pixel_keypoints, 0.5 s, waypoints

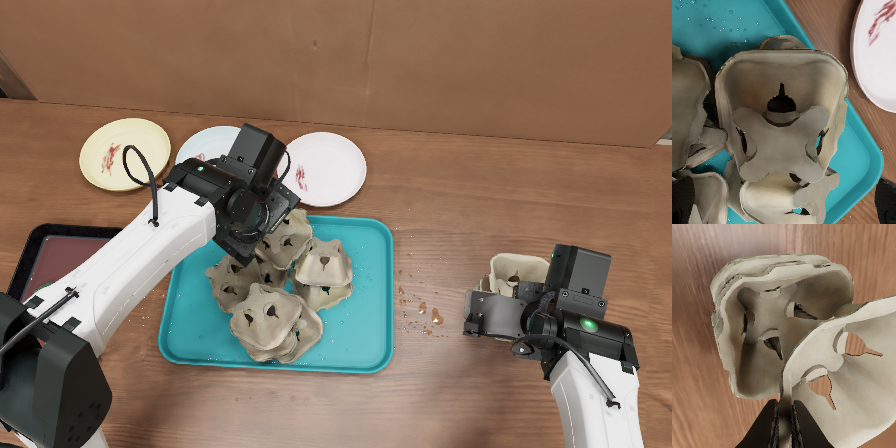R 286 135 727, 16 6 98, 10 -99 5, 8. L -112 2 784, 12 16 98, 63 -77 5, 86. Camera 847, 2 -47 -88

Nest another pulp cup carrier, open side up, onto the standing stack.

R698673551679660544680640542 L419494569459475558419549559
